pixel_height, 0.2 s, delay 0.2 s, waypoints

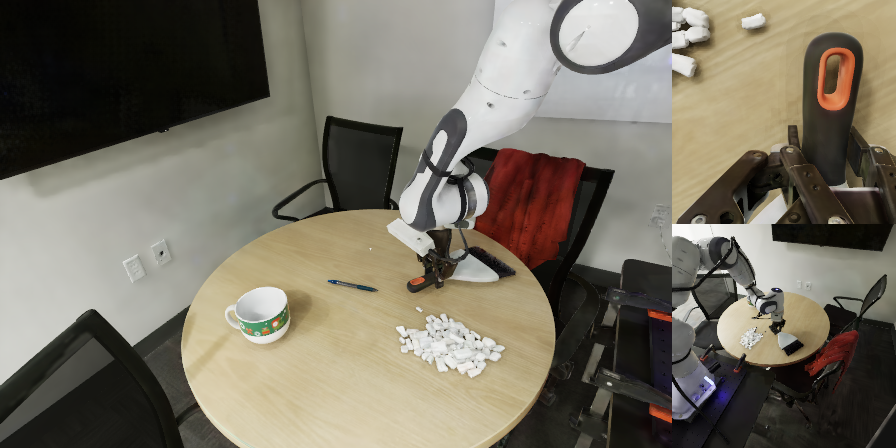R 194 616 764, 0 100 -3, -43 3 90, 39. Camera 640, -5 49 87, 100 10 0

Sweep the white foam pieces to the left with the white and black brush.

R433281015501498501461
